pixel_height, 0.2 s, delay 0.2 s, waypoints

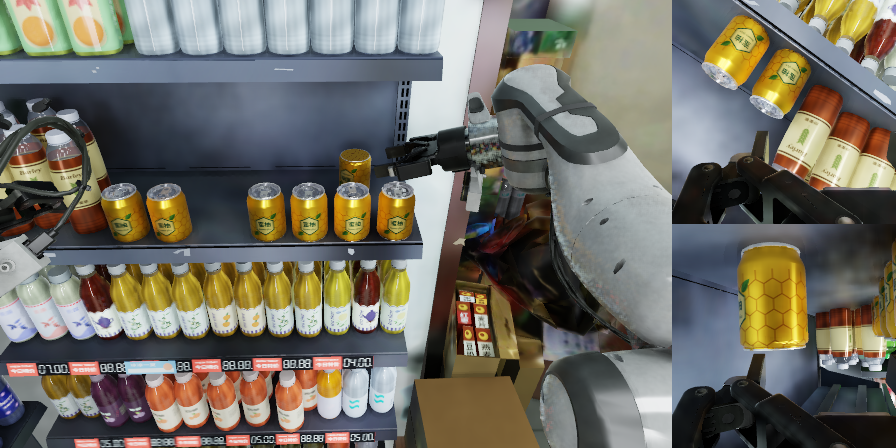R 86 371 741, -90 33 28, -32 -5 -95, 88. L -405 331 475, -1 57 82, -82 46 -33, 89. Camera 474, 0 57 82, 100 0 0

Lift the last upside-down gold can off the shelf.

R380161089503496499501 L035226142501501500500
